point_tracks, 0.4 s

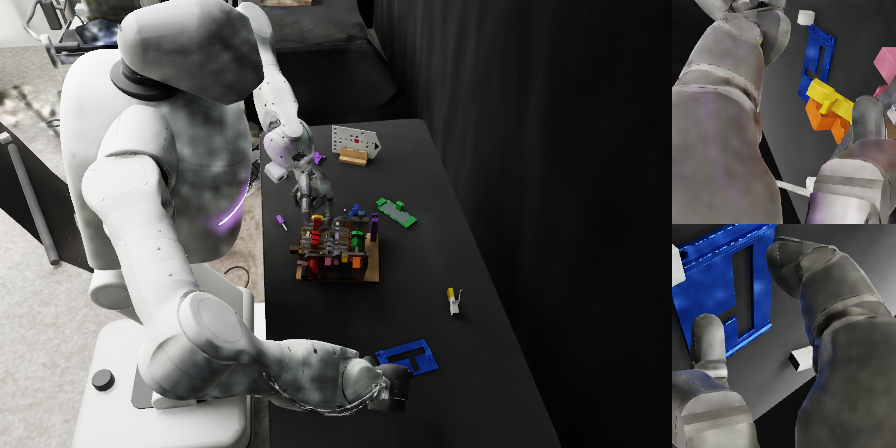R 98 317 1071, -10 18 98, -89 -46 -1, 36, tips -49 -72 199, -45 -117 199, -24 -78 97, -5 -82 91, 16 -87 80. L -57 1 1209, -16 94 -31, 52 35 78, 48, tips -50 67 199, -48 124 199, -25 77 99, -5 79 94, 14 83 85. Camera 1058, 0 -69 -73
0: (393.9, 377.8, 0.953)
1: (393.3, 377.1, 1.071)
2: (370.1, 365.0, 1.070)
3: (-0.049, -0.072, 0.199)
4: (-0.045, -0.117, 0.199)
5: (-0.024, -0.078, 0.097)
6: (-0.005, -0.082, 0.091)
7: (0.016, -0.087, 0.080)
10: (320.7, 179.5, 1.246)
11: (320.1, 229.2, 1.235)
12: (304.3, 219.4, 1.182)
13: (-0.050, 0.067, 0.199)
14: (-0.048, 0.124, 0.199)
15: (-0.025, 0.077, 0.099)
16: (-0.005, 0.079, 0.094)
17: (0.014, 0.083, 0.085)

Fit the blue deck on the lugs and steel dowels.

0: (393.7, 378.5, 0.953)
1: (395.1, 380.4, 1.068)
2: (370.5, 367.7, 1.070)
3: (-0.049, -0.073, 0.198)
10: (320.7, 179.5, 1.246)
11: (320.2, 229.1, 1.236)
12: (304.2, 219.3, 1.182)
